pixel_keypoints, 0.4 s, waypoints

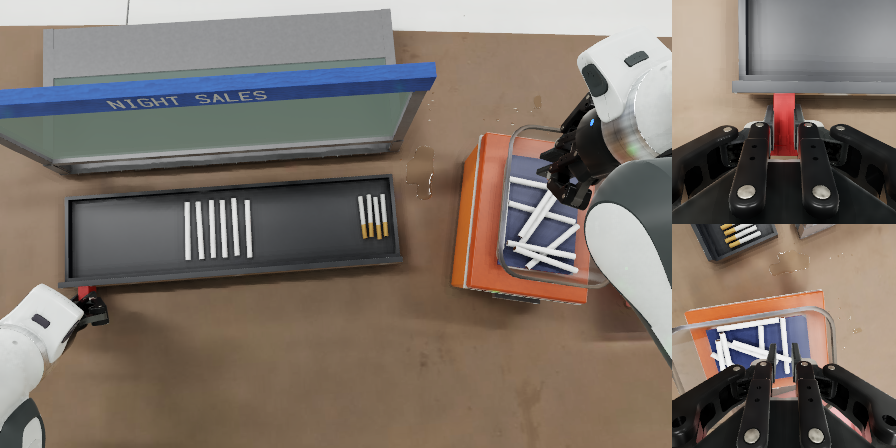R 267 -74 638, -10 9 99, 29 -95 11, 18. L -400 122 816, -5 -19 98, 100 -8 3, 18. Camera 877, 2 -15 -99

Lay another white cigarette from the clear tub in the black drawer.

R793372512723438506728390510 L213659500257614500245615500
